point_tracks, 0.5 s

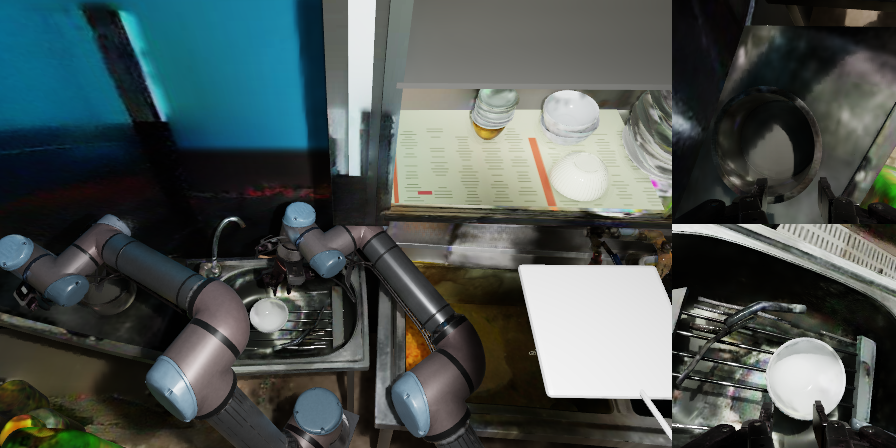R -156 189 1416, -22 69 69, -94 3 -34, 35. L -696 167 1334, -4 36 93, 23 91 -34, 44. Camera 1340, -2 -60 -80
0: (288.1, 263.4, 1.333)
1: (290.9, 289.2, 1.425)
2: (272.0, 290.6, 1.406)
10: (56.1, 274.4, 1.222)
11: (78.3, 297.4, 1.323)
12: (77.0, 274.7, 1.345)

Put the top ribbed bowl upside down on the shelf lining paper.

0: (292.3, 269.8, 1.347)
1: (294.2, 294.2, 1.441)
2: (275.3, 295.7, 1.421)
10: (56.0, 274.5, 1.222)
11: (78.3, 297.5, 1.323)
12: (77.0, 274.8, 1.345)
